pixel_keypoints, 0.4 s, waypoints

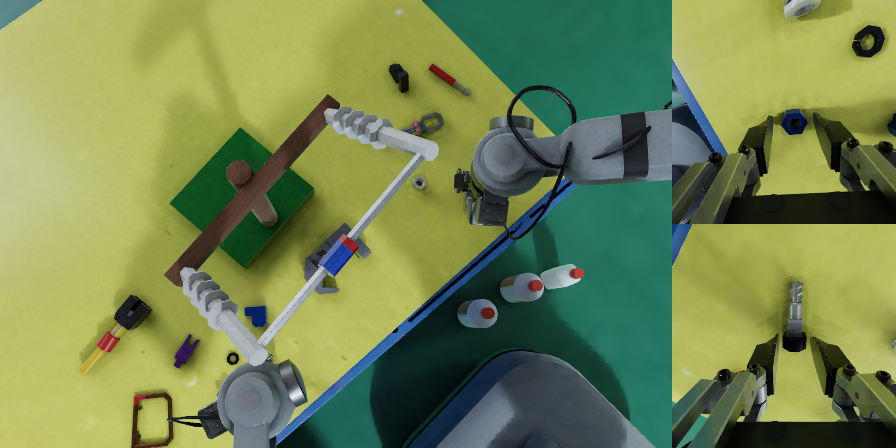R 259 -72 974, 6 1 100, -100 -6 6, 31. L -108 277 908, -1 19 98, -43 -89 17, 36. Camera 957, 0 -19 -98

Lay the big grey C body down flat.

R644438458650449462610446464 L433740500435704500448752499
